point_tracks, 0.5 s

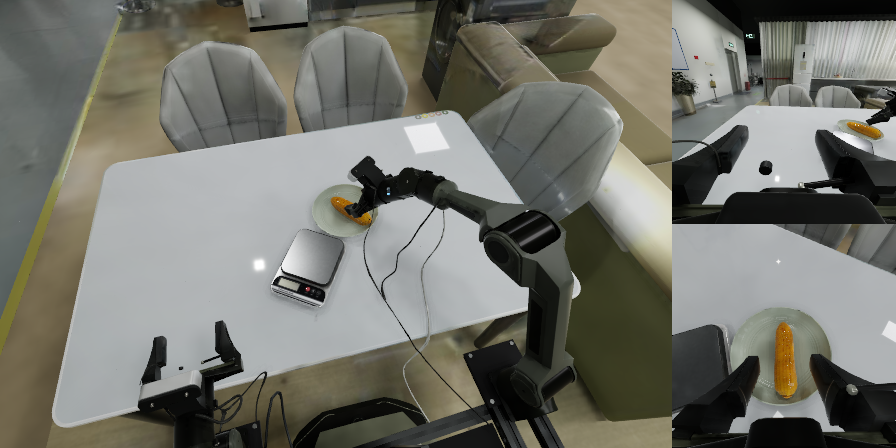R 61 -64 882, -50 10 86, 62 -65 44, 61. L -253 199 574, -28 -78 56, 96 -20 20, 83. Camera 784, 0 -56 -83
0: (387.0, 192.0, 0.779)
1: (349.7, 209.8, 0.864)
2: (367.4, 191.0, 0.900)
10: (194.2, 413.3, 0.507)
11: (221.8, 329.9, 0.584)
12: (160.4, 345.9, 0.564)

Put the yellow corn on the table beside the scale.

0: (376.5, 203.0, 0.841)
1: (343.3, 218.9, 0.926)
2: (358.7, 201.7, 0.961)
